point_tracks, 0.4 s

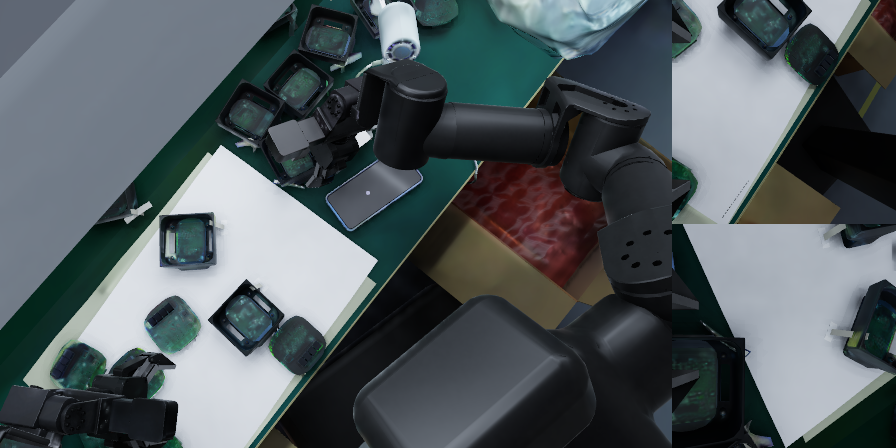R -48 -95 1027, -40 38 83, -48 -86 16, 46. L -244 257 879, 41 20 89, -7 98 -19, 94. Camera 1052, 0 -19 -98
0: (335.6, 131.8, 0.927)
1: (316.7, 184.5, 1.021)
2: (298.2, 151.6, 1.032)
10: (104.6, 408.0, 0.772)
11: (162.4, 443.3, 0.868)
12: (171.6, 361.6, 0.889)

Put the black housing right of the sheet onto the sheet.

0: (336.9, 135.7, 0.940)
1: (311.8, 175.8, 1.039)
2: (306.3, 165.9, 1.042)
10: (104.8, 407.9, 0.772)
11: (162.6, 443.3, 0.868)
12: (171.8, 361.5, 0.889)
